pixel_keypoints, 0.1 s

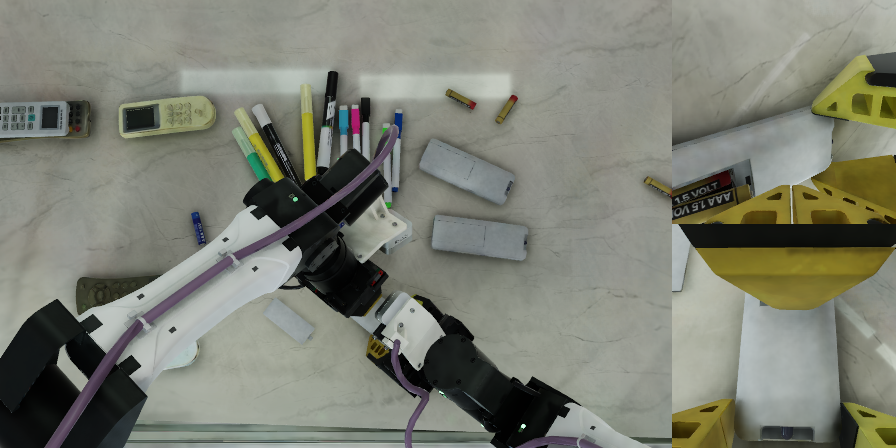R 68 128 823, -57 -33 75, 63 -76 15, 44. L 32 90 796, 40 46 79, 65 47 -60, 0. Camera 847, -1 -20 -98

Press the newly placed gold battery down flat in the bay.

R621724500541677501567628499 L479560536515619542504606539
